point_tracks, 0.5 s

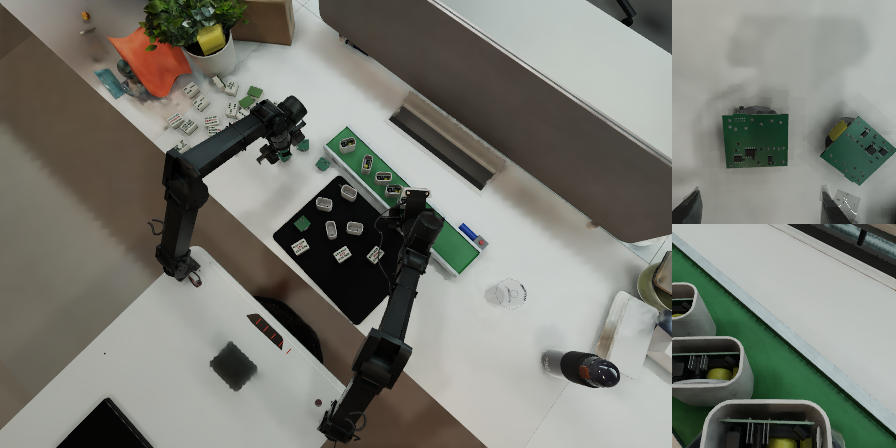R 205 -58 1039, 2 -65 76, 100 3 -1, 46. L -151 -219 1091, 1 12 99, 76 -65 7, 53. Camera 1071, 0 -24 -97
0: (413.7, 231.7, 0.948)
1: (396.3, 203.5, 1.039)
2: (419.4, 204.1, 1.039)
10: (279.3, 136.8, 0.972)
11: (295.2, 143.2, 1.094)
12: (276.4, 158.7, 1.089)

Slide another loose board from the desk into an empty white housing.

0: (412.5, 232.4, 0.963)
1: (396.6, 204.7, 1.055)
2: (417.0, 205.1, 1.054)
10: (280.8, 141.3, 1.002)
11: (295.7, 146.9, 1.124)
12: (277.1, 161.8, 1.118)
